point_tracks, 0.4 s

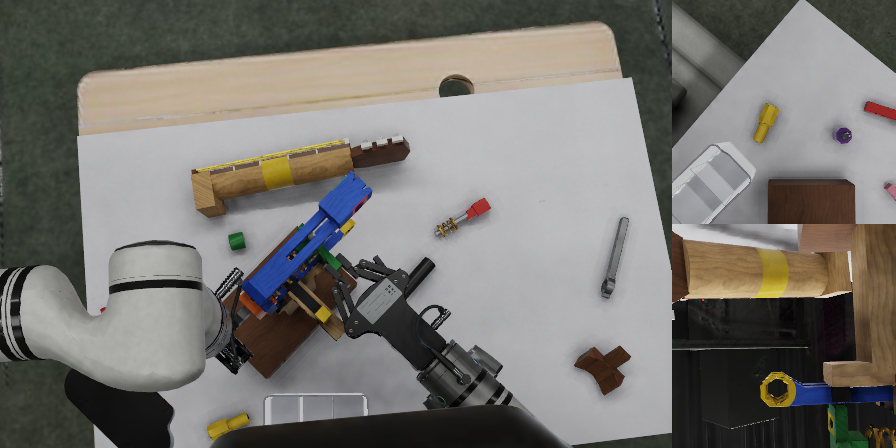R 3 47 807, -71 -67 19, -70 70 -15, 9. L -122 118 781, -3 21 98, -73 -67 13, 27. Camera 1018, 0 -19 -98
0: (420.9, 346.7, 0.784)
1: (348.1, 258.7, 0.809)
2: (329.4, 277.6, 0.804)
10: (202.5, 328.1, 0.664)
11: (203.1, 321.6, 0.784)
12: (235.1, 352.9, 0.778)

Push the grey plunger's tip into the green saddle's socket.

0: (421.0, 346.7, 0.784)
1: (345.3, 261.6, 0.808)
2: (332.3, 274.8, 0.805)
10: (204.8, 329.2, 0.675)
11: (205.7, 323.2, 0.796)
12: (236.4, 353.1, 0.790)
